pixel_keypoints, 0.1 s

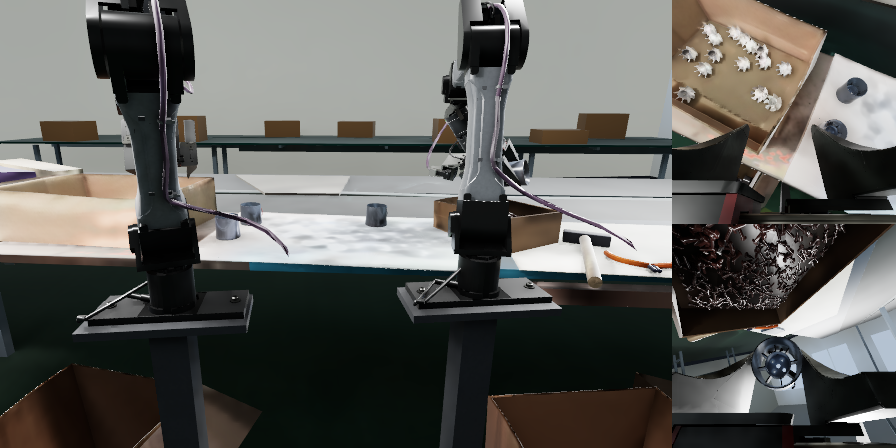R 393 -102 897, 57 80 21, 48 -53 70, 54. L -360 -111 863, -26 20 94, 95 -9 29, 83. Camera 286, 0 -96 -27

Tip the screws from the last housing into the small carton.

R641364517683425495684407490 L323391500359420501302424499
